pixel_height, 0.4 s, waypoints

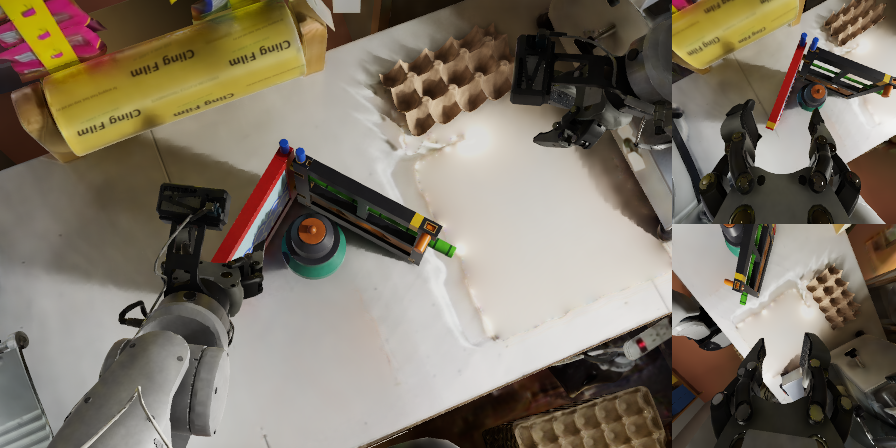R 242 777 375, -47 88 9, 17 -1 99, 49. L -127 825 237, 8 69 72, 99 0 -12, 68. Camera 1063, 0 95 30, 100 0 0

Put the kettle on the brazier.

R544119286500500500501 L198259243499497500501
